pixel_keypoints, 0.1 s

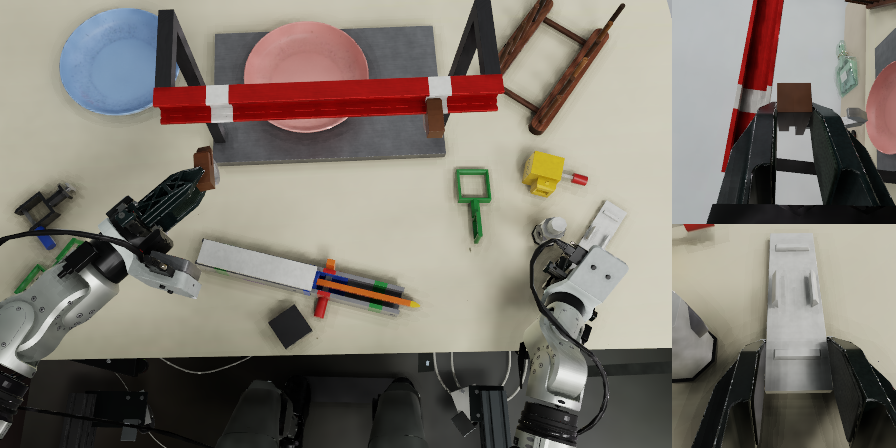R 354 54 839, 51 -53 68, 81 56 -17, 34. L -142 -45 598, 72 -68 17, 11 35 93, 17. Camera 830, 0 -28 -96

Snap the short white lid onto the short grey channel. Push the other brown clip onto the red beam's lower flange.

R724636500738550497751562503 L276525480379423467375412492
